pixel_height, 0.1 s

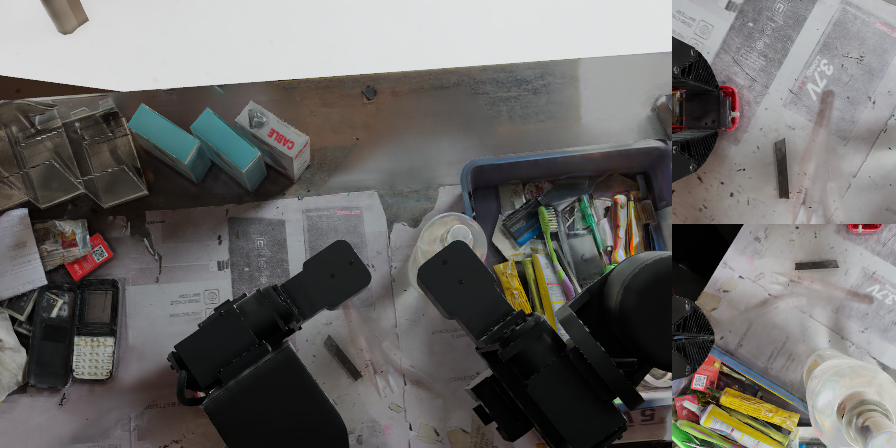R 156 805 2, 0 100 0, 79 0 61, 0. L -83 882 41, 0 100 0, 57 0 -82, 35. Camera 916, 0 98 20, 100 0 0

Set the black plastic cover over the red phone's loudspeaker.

R493386111500500500500 L260350029500500500490
